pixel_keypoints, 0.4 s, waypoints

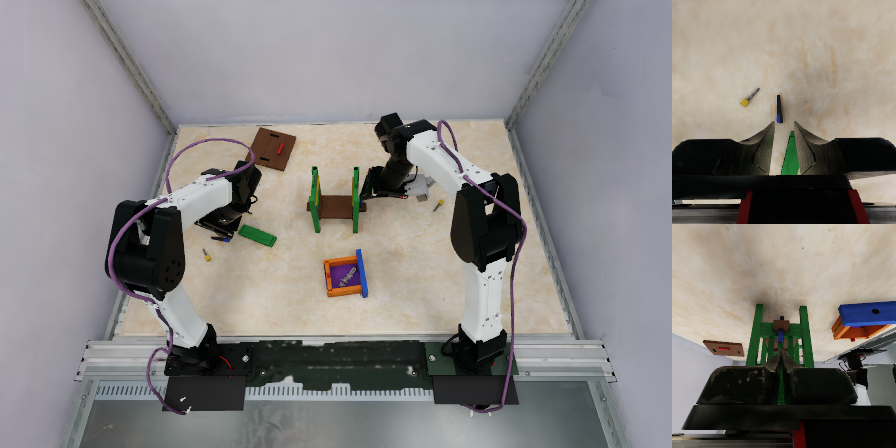R 77 -70 896, -23 47 85, 0 88 -48, 0. L -311 14 925, -62 27 73, 17 -87 46, 29. Camera 862, -3 -48 -88

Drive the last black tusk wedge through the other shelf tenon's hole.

R545419500529456500529465500 L405492503390503501385523504
